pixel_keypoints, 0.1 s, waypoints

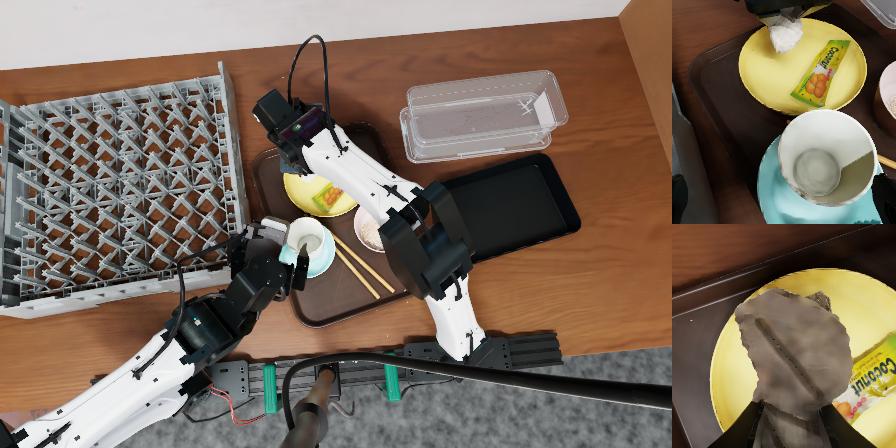R -52 -130 888, 0 -4 100, 100 -2 0, 22. L -101 33 785, 23 -55 80, 96 27 -9, 91. Camera 906, -1 -29 -96

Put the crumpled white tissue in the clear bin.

R488376436479387444498388445 L419594501474541500413516501
